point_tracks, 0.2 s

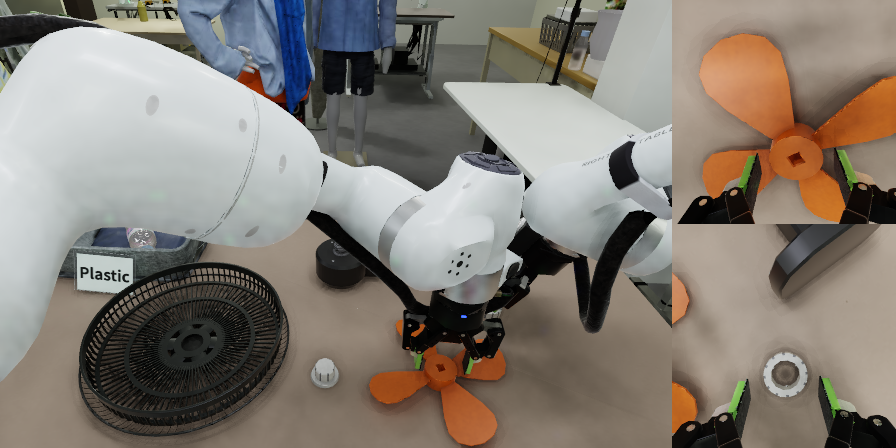R 295 130 756, -33 65 69, 54 -47 70, 66. L 165 219 642, -3 83 56, 99 8 -8, 70. Camera 570, 2 -83 -56
0: (540.4, 255.9, 0.674)
1: (490.1, 309.2, 0.726)
2: (502.7, 281.5, 0.786)
10: (456.5, 309.6, 0.575)
11: (471.3, 367.8, 0.638)
12: (412.8, 361.4, 0.645)

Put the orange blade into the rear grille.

0: (540.3, 255.9, 0.674)
1: (490.0, 309.1, 0.726)
2: (502.6, 281.5, 0.787)
10: (455.9, 312.4, 0.579)
11: (469.6, 369.7, 0.643)
12: (414.0, 363.6, 0.650)
